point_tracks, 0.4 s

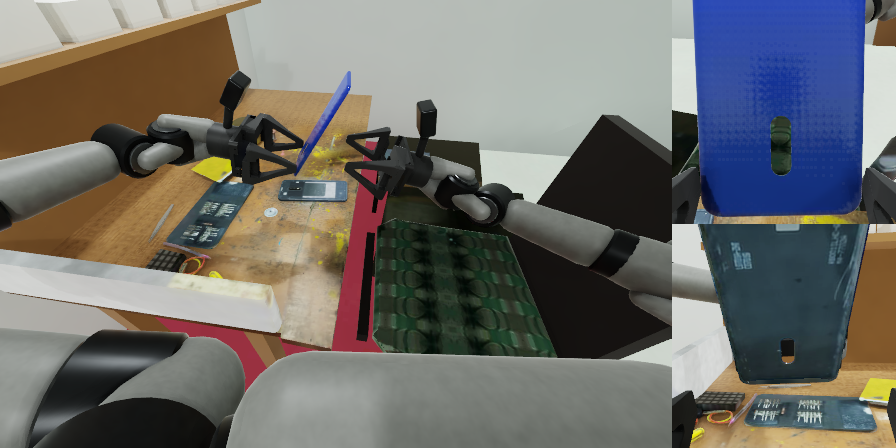R 28 -121 437, -97 -22 -14, 5 -71 70, 89. L -74 -120 444, 98 17 9, -6 72 -69, 77. Base. Camera 409, 0 -70 -72
0: (417.2, 170.5, 0.455)
1: (352.2, 171.3, 0.399)
2: (352.7, 138.0, 0.476)
10: (222.7, 141.0, 0.433)
11: (288.3, 170.7, 0.410)
12: (298.0, 140.7, 0.477)
base: (0.000, 0.000, 0.000)

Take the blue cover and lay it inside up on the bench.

0: (412.8, 173.9, 0.426)
1: (349.9, 159.0, 0.351)
2: (351.5, 123.8, 0.428)
10: (227.6, 156.7, 0.417)
11: (295.3, 167.6, 0.375)
12: (303.6, 139.9, 0.433)
base: (0.000, 0.000, 0.001)
